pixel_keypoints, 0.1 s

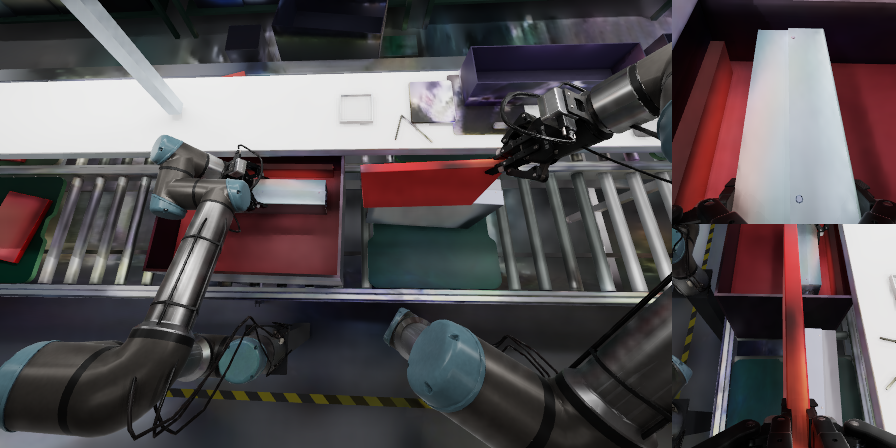R 311 -114 528, -37 25 90, 3 -96 28, 13. L -223 -98 866, 61 26 75, -4 95 -30, 86. Camera 1039, -5 -29 -95

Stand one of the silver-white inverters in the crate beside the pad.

R724364499657420503655407496 L400434507432468514434440498
